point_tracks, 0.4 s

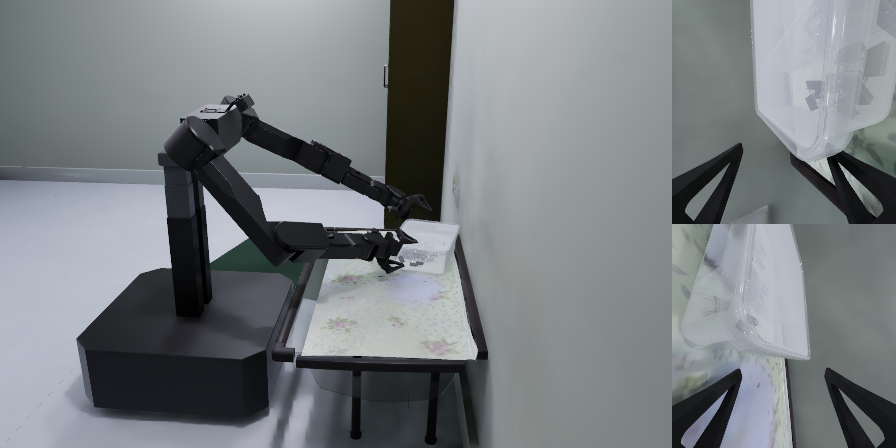R 233 94 1921, 86 15 48, 38 -81 -44, 95. L 325 -15 2214, 75 55 -37, -39 81 43, 95. Camera 828, 0 -94 -34
0: (377.0, 248.3, 1.864)
1: (400.1, 266.9, 1.947)
2: (415.5, 238.9, 1.896)
10: (397.7, 202.6, 2.258)
11: (416.0, 232.4, 2.239)
12: (430.0, 207.2, 2.189)

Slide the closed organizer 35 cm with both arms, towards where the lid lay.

0: (379.7, 246.5, 1.885)
1: (402.2, 264.9, 1.969)
2: (417.8, 237.0, 1.918)
10: (397.6, 205.9, 2.238)
11: (414.5, 236.5, 2.209)
12: (428.7, 210.9, 2.159)
